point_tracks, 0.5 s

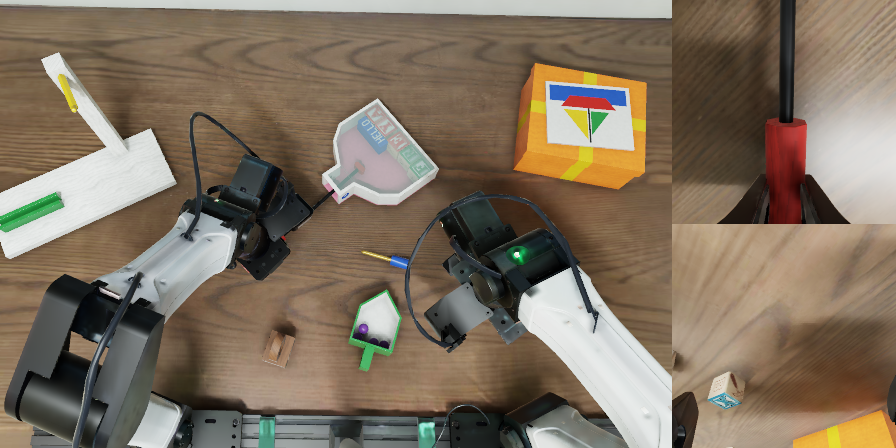R 219 95 794, 21 18 96, -59 -76 27, 90. L -112 39 896, 11 16 98, 69 69 -20, 16. Camera 892, 2 -33 -95
0: (496.6, 284.3, 0.678)
1: (516.9, 322.0, 0.779)
2: (465.4, 260.5, 0.808)
10: (245.7, 238.3, 0.778)
11: (273.8, 256.7, 0.892)
12: (258.6, 240.8, 0.899)

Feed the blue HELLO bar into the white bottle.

0: (496.5, 284.4, 0.678)
1: (517.2, 322.2, 0.779)
2: (465.3, 260.5, 0.808)
10: (243.1, 238.5, 0.776)
11: (270.3, 254.7, 0.891)
12: (262.0, 245.9, 0.895)
